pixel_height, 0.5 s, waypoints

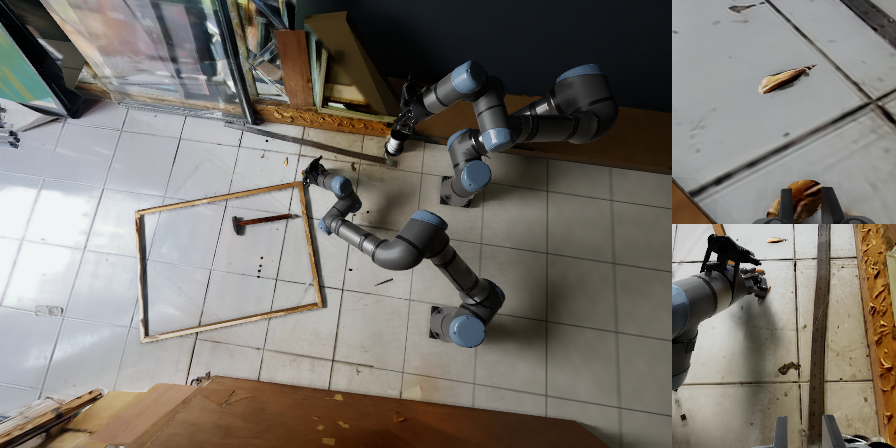R 215 948 549, -44 89 8, 16 0 99, 22. L -145 1351 524, -57 69 45, 62 0 78, 19. Camera 1368, 0 98 20, 100 0 0

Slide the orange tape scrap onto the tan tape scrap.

R397124421500500500500 L300169015500501500501
